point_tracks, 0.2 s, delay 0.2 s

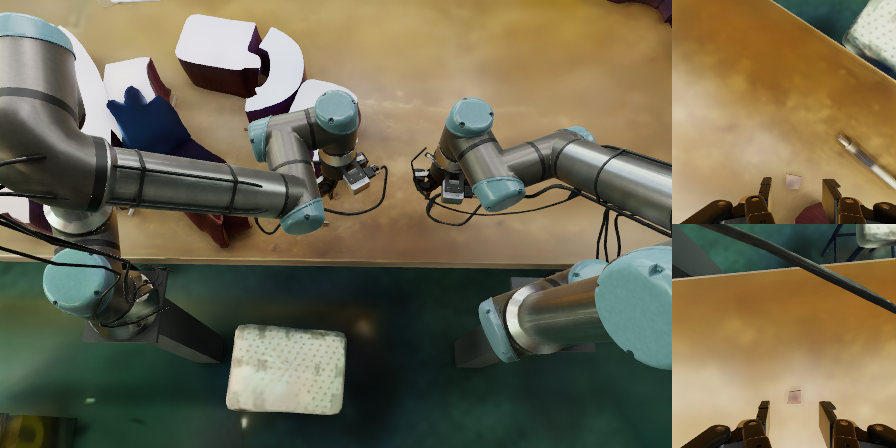R 236 -68 1113, 1 37 93, -99 -10 5, 44. L 6 -81 1114, 1 37 93, -86 48 -18, 45. Camera 1075, -1 -37 -93
0: (449.0, 169.8, 1.001)
1: (452.3, 195.9, 1.111)
2: (424.4, 193.3, 1.114)
10: (338.3, 163.6, 1.003)
11: (326.6, 195.6, 1.108)
12: (350.6, 182.4, 1.120)

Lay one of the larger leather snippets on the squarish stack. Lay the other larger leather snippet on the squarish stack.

0: (446.5, 173.7, 1.021)
1: (445.4, 198.2, 1.132)
2: (427.1, 197.2, 1.133)
10: (337.3, 169.4, 1.024)
11: (329.7, 198.2, 1.132)
12: (345.8, 189.2, 1.140)
